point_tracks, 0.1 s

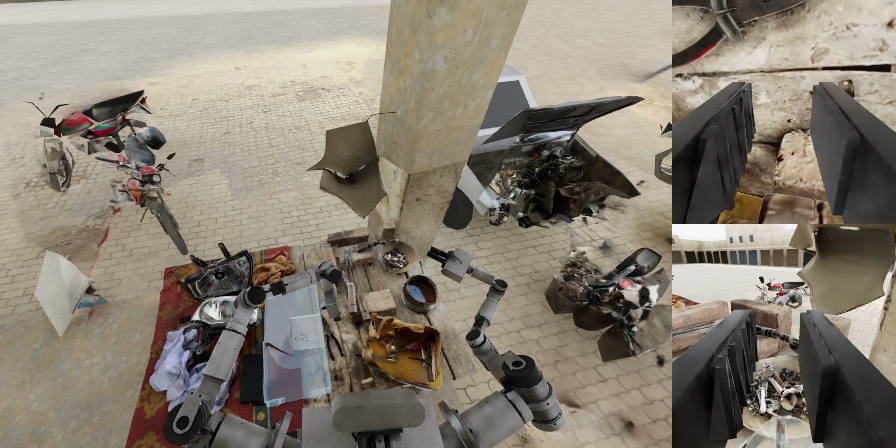R 436 129 1279, -79 -40 47, 61 -57 55, 22. L 3 390 1209, 18 79 59, -11 -58 81, 29. Camera 1206, -1 -70 -72
0: (457.9, 264.7, 1.223)
1: (429.8, 255.2, 1.267)
2: (433.8, 249.4, 1.290)
10: (331.2, 296.9, 1.139)
11: (336.0, 310.0, 1.229)
12: (337.3, 319.6, 1.189)

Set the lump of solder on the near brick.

0: (458.1, 264.9, 1.225)
1: (429.9, 255.5, 1.269)
2: (433.9, 249.7, 1.293)
10: (334.2, 290.6, 1.136)
11: (336.4, 301.1, 1.236)
12: (338.0, 311.1, 1.200)
